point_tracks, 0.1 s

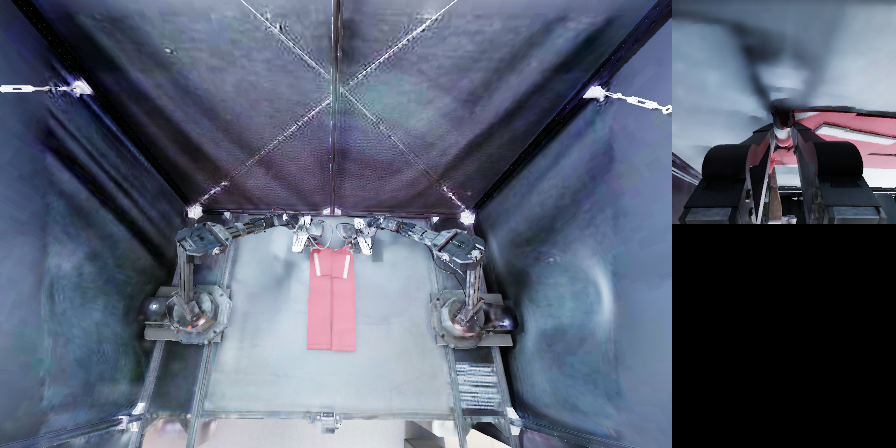R 49 93 1204, -58 46 67, 19 88 -44, 11. L -80 86 1200, 54 47 69, 20 -88 44, 11. Camera 1140, 3 -44 -90
0: (367.1, 234.1, 1.123)
1: (347.1, 243.3, 1.211)
2: (348.7, 250.3, 1.197)
10: (297.8, 231.6, 1.117)
11: (317.2, 241.6, 1.207)
12: (315.5, 248.4, 1.193)

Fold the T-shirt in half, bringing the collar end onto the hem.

0: (367.6, 233.0, 1.102)
1: (347.8, 244.0, 1.187)
2: (348.8, 248.5, 1.178)
10: (297.2, 230.6, 1.095)
11: (316.7, 242.1, 1.182)
12: (315.5, 246.6, 1.174)
